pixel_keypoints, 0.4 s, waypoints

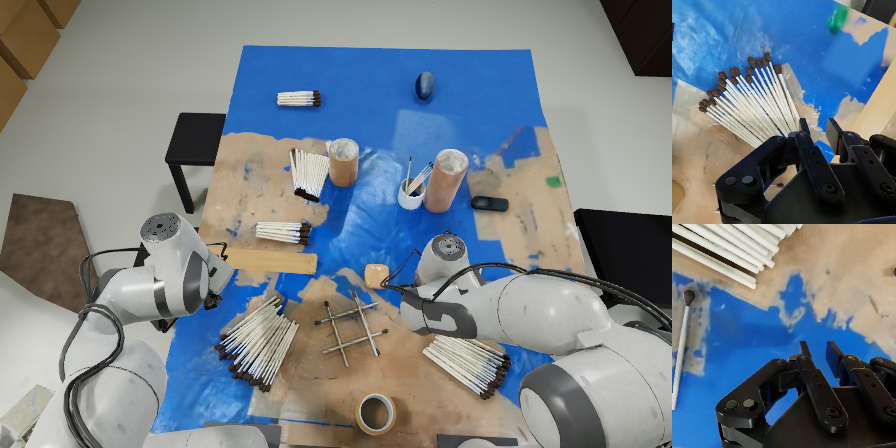R 239 214 1114, 2 49 87, -100 0 2, 24. L -297 172 974, 1 49 87, -31 -83 47, 25. Camera 1140, 0 -49 -87

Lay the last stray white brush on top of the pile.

R653573519648602513630593520 L366576500380593498383614502
